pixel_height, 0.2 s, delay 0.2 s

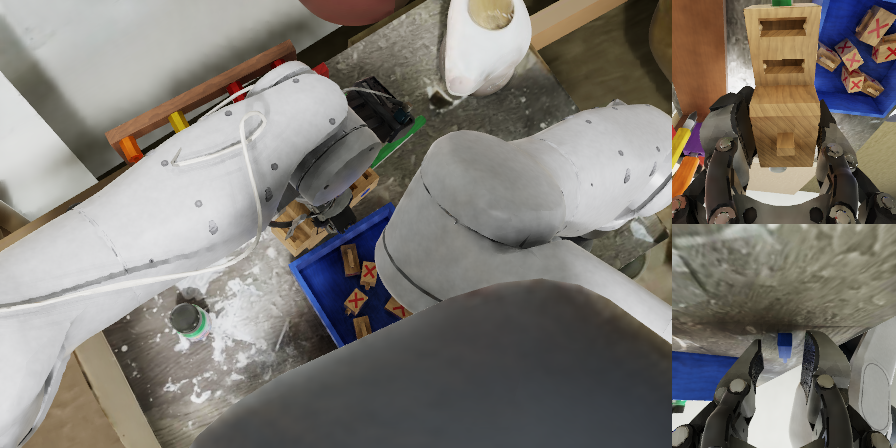R 223 1006 156, -26 91 -31, 77 1 -64, 32. L -18 891 212, 1 100 0, 67 -1 -74, 45. Camera 1022, 0 98 21, 100 0 0

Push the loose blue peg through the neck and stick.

R518275013500500500468 L319206132500500500455
